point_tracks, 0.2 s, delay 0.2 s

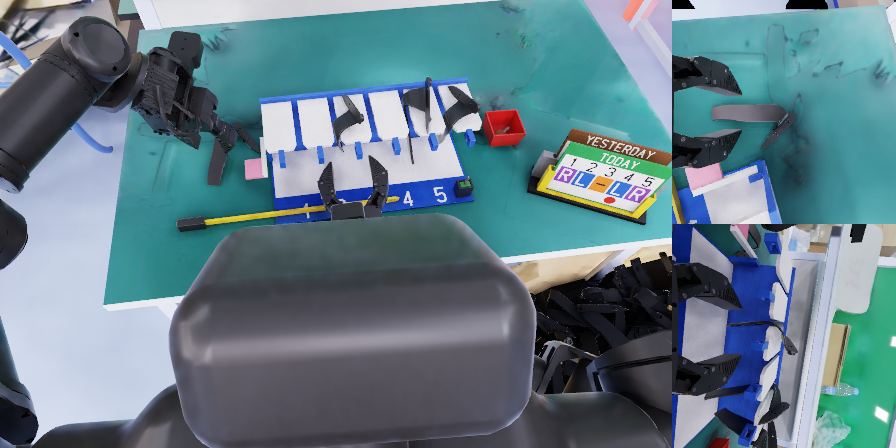R 28 -110 848, -8 -82 57, 99 -15 -8, 69. L -245 -159 892, -1 23 97, 99 15 -2, 52. Camera 775, 0 -50 -87
0: (357.9, 217.0, 0.780)
1: (327.7, 168.9, 0.852)
2: (374.4, 161.3, 0.845)
10: (193.9, 115.6, 0.775)
11: (229.7, 146.1, 0.891)
12: (193.7, 140.9, 0.893)

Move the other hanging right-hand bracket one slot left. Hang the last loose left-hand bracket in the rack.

0: (353.6, 214.7, 0.784)
1: (321.8, 168.3, 0.856)
2: (368.6, 158.4, 0.848)
10: (193.9, 115.7, 0.775)
11: (229.7, 146.2, 0.891)
12: (193.7, 141.0, 0.893)
